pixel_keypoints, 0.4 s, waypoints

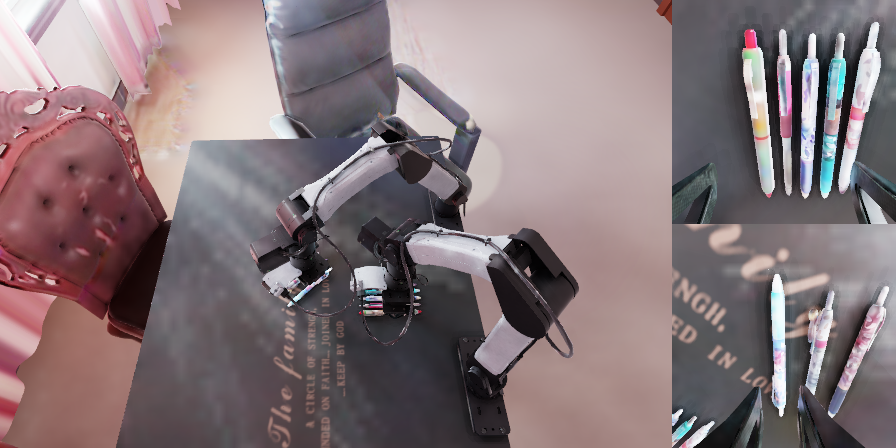R -70 126 985, 1 56 83, -71 -58 40, 25. L 134 171 972, 1 58 81, 0 -81 58, 85. Camera 948, 0 -57 -82

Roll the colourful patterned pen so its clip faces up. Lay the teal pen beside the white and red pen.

R467541500478590498463570501 L562560507553566510559634503
